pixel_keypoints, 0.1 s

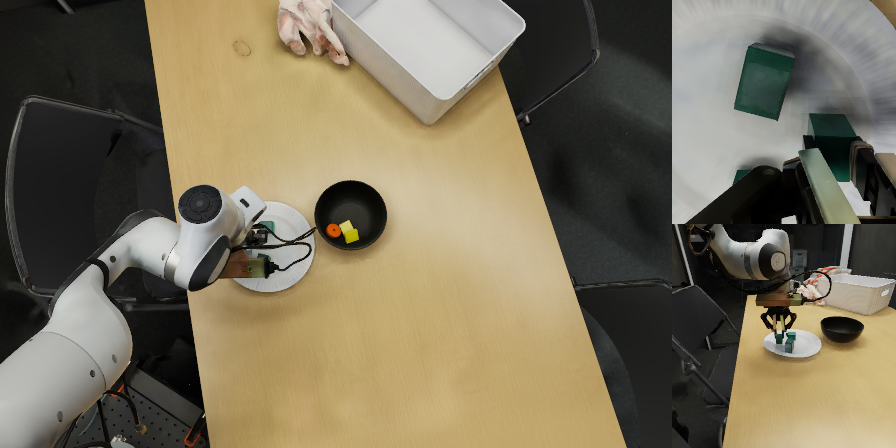R -217 46 1047, 0 23 97, -100 1 0, 24. Camera 1078, 0 -22 -98

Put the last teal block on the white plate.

R399511507414527507407527507
